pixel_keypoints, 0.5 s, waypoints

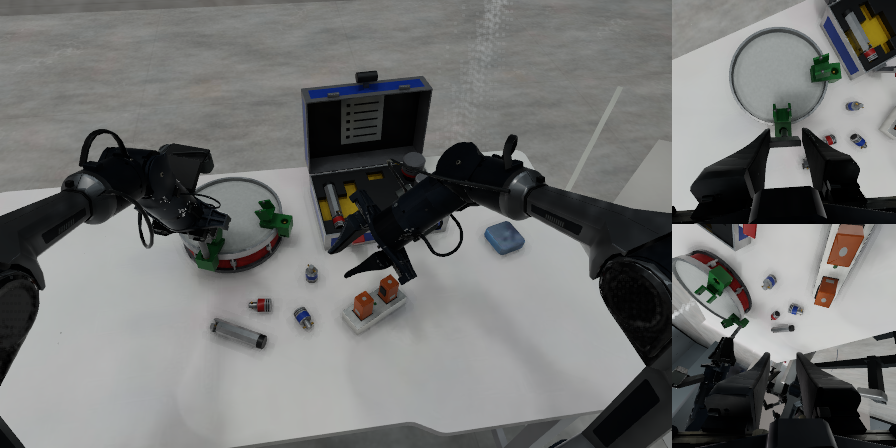R 17 53 684, -69 53 50, 49 84 -21, 31. L -225 8 762, 8 33 94, 97 18 -14, 40. Camera 723, 2 -65 -76

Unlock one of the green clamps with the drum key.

R573488500502529501521577499 L332470502368511506358508498
